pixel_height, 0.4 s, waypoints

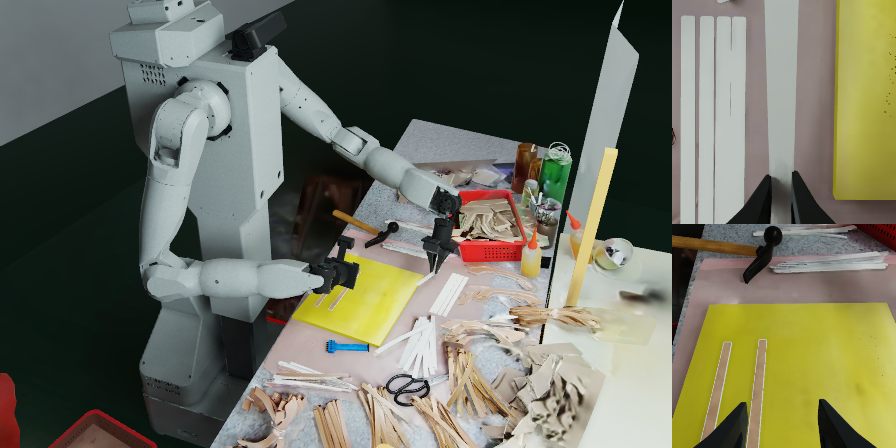R 42 1200 1522, 39 47 79, 90 1 -44, 39. L 298 1257 1592, -17 93 -34, -89 0 46, 11. Camera 1327, 0 56 83, 100 0 0

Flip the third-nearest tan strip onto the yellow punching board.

R370259171543499478501 L413255129449499525489
